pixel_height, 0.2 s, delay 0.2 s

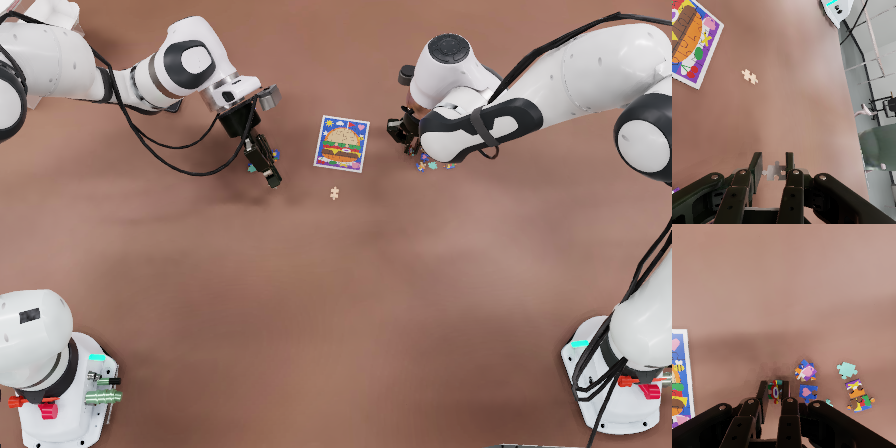R 166 1276 645, -6 100 0, 99 6 -11, 17. L -128 1245 556, 48 53 -70, -3 -78 -62, 23. Camera 1302, 0 94 34, 100 0 0

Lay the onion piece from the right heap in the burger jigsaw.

R412148026500500500499 L269180053460446573499
